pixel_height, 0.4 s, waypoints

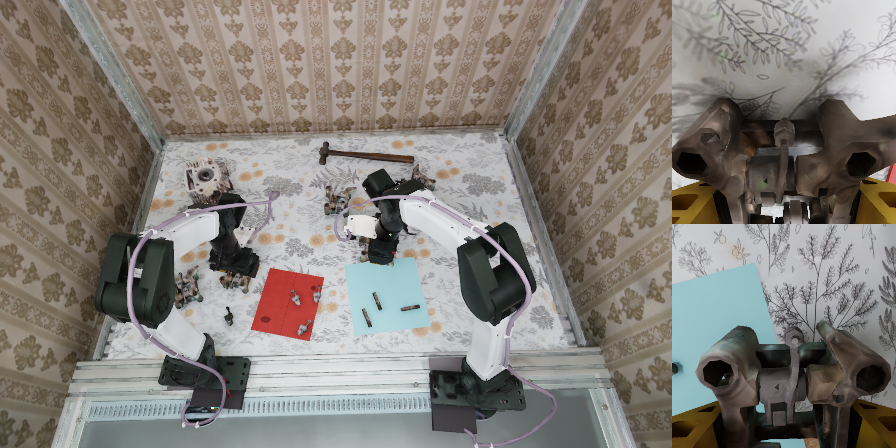R 81 861 458, -19 98 6, 12 -4 99, 53. L -275 911 417, 0 100 -5, 98 -1 -21, 53. Camera 946, -2 85 52, 100 3 0

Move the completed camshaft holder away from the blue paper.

R356247104500454501459 L240270037504498499459
